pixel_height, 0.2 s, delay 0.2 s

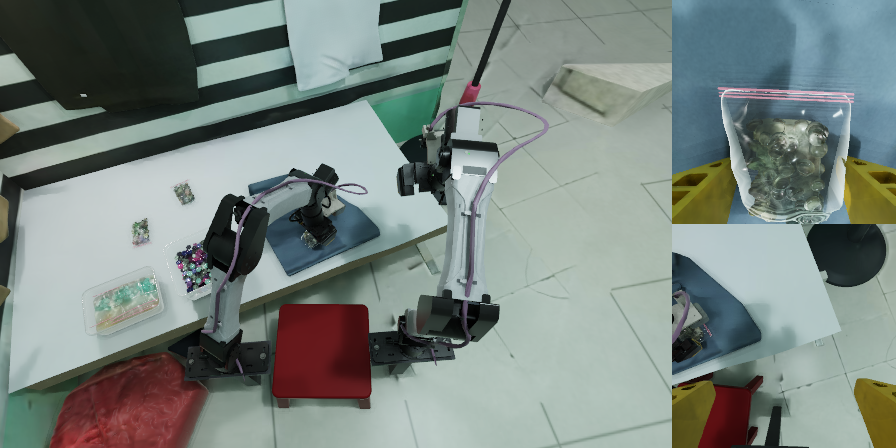R 196 632 493, -5 86 50, 99 0 11, 94. L -69 914 533, 5 100 6, 70 1 -72, 64. Camera 949, -1 85 52, 100 1 0

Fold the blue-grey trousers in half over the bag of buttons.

R411195265495492498475 L313218094500500498501
